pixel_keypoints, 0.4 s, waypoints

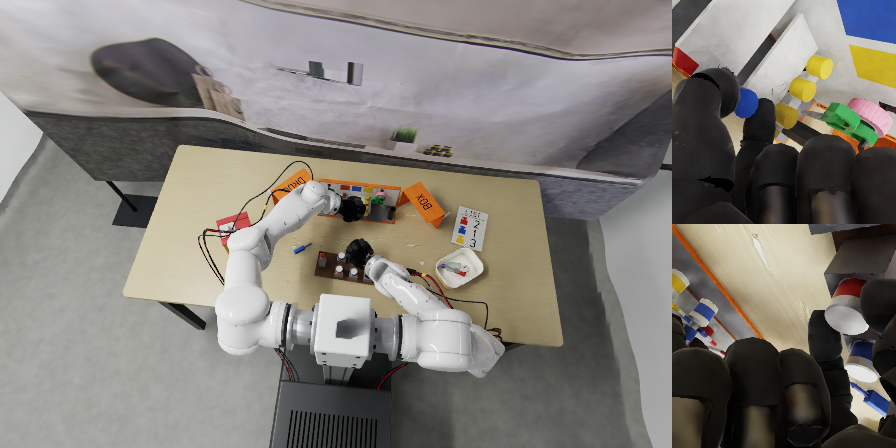R 71 126 1423, -6 38 92, 42 85 -32, 19, tips -36 -147 185, -18 -169 182, -25 -129 97, -21 -133 86, 2 -125 79. L 72 -51 1492, 3 8 100, 100 0 -3, 11, tips -27 136 199, -11 153 189, -20 121 109, -9 124 99, 0 122 84. Camera 1372, 1 -46 -89

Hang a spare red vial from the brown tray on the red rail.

R523535500518547498520555502t500500500i500500500m500500500l500500500 L518471504521476503516477503t499500500i500501500r500500500
